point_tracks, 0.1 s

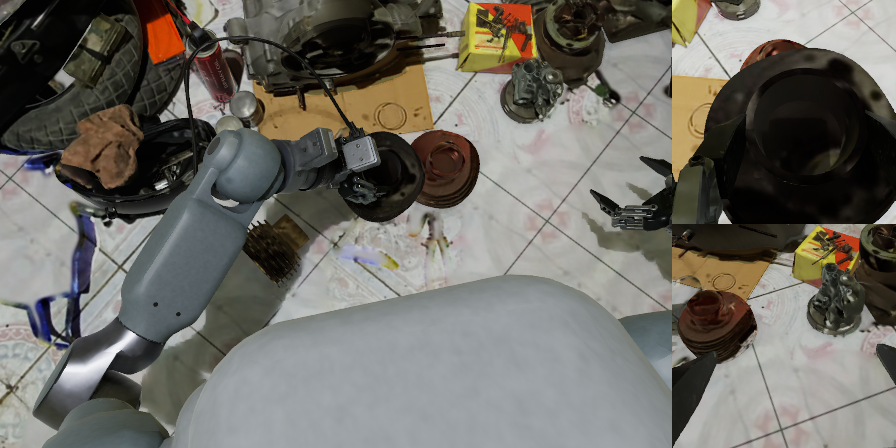R 451 -80 944, -42 -55 72, 84 -53 10, 101. L 81 -93 978, 68 -6 73, 26 95 -16, 68. Camera 1186, 0 -17 -99
0: (678.5, 213.8, 0.857)
1: (585.4, 193.7, 0.938)
2: (645.1, 154.7, 0.949)
10: (335.3, 167.7, 0.891)
11: (391.6, 193.3, 0.971)
12: (377.2, 143.7, 0.986)

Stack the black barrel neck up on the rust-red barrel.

0: (678.5, 213.9, 0.857)
1: (585.2, 193.9, 0.938)
2: (645.3, 154.7, 0.950)
10: (358.4, 151.9, 0.883)
11: (411.1, 168.1, 0.964)
12: (404.4, 141.1, 0.971)
